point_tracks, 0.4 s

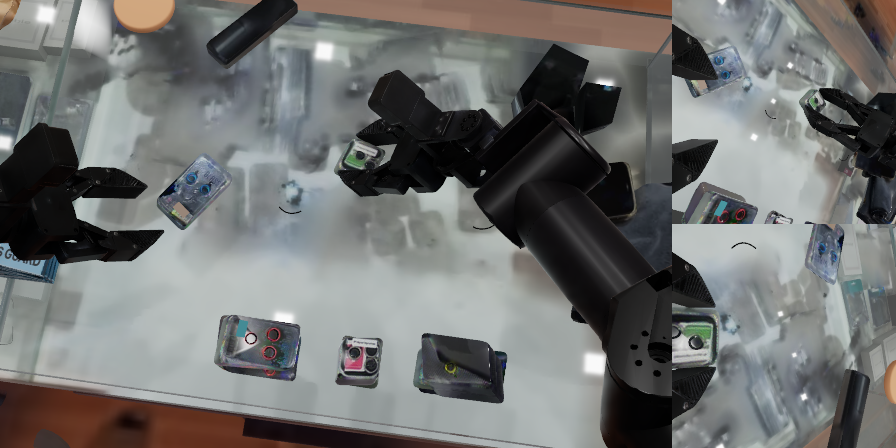R 28 -88 1132, -58 -2 81, 43 -85 29, 54. L -220 -11 969, 62 -1 79, 38 88 -29, 55. Camera 1061, 0 -32 -95
0: (416.5, 153.8, 1.035)
1: (345.1, 181.4, 1.121)
2: (368.7, 135.4, 1.143)
10: (51.2, 213.6, 0.875)
11: (154.3, 242.8, 0.958)
12: (133.7, 185.7, 0.980)

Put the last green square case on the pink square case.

0: (418.5, 145.3, 1.009)
1: (346.9, 172.5, 1.097)
2: (368.9, 129.6, 1.117)
10: (51.2, 213.6, 0.875)
11: (154.2, 242.4, 0.958)
12: (133.7, 186.0, 0.980)
